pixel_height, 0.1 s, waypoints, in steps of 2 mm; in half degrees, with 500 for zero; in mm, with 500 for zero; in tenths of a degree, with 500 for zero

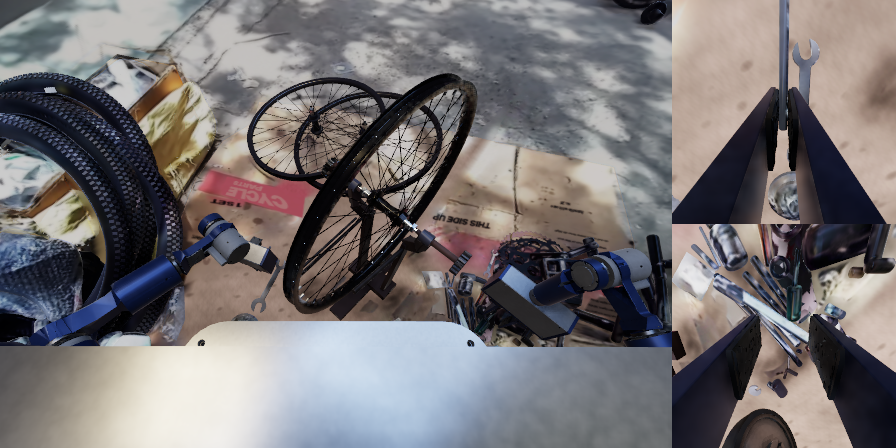R 390 774 228, -4 100 8, 71 8 -70, 36. L -217 831 389, 9 98 18, 93 -1 -37, 6. Base. Camera 918, 0 84 54, 100 0 0

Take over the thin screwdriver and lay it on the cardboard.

R491325052496502494501 L261271023500499494494 B500500500
